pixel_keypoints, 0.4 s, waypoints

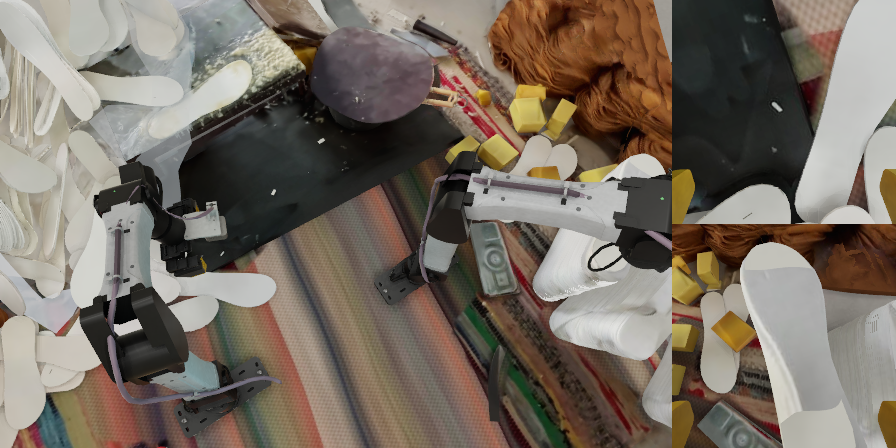R 483 -13 719, 50 -23 84, 70 67 -23, 93. L -291 40 946, 28 29 92, 21 91 -35, 94. Camera 1023, 0 -34 -94

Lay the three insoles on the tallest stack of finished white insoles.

done
